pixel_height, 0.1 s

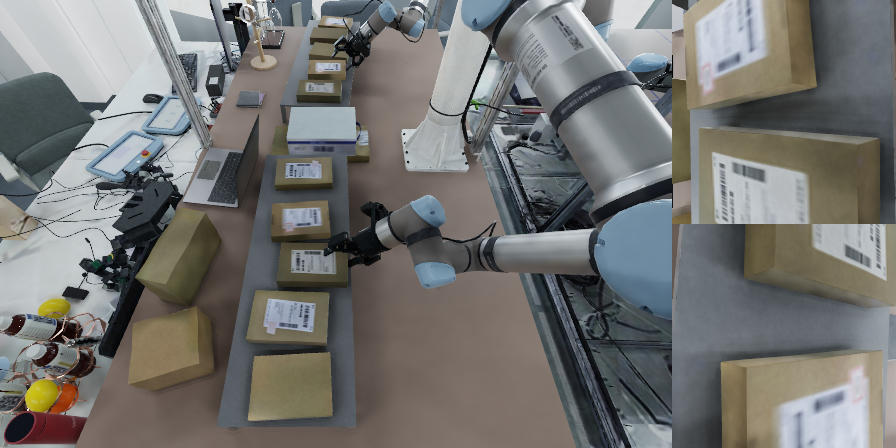R 12 768 1495, -68 73 0, -73 -68 1, 87. L -2 765 424, -68 73 2, 73 68 -1, 88. Camera 918, 0 81 58, 100 0 0

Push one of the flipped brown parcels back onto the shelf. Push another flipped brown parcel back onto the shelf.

R334063151500500500501 L328259153500500500500
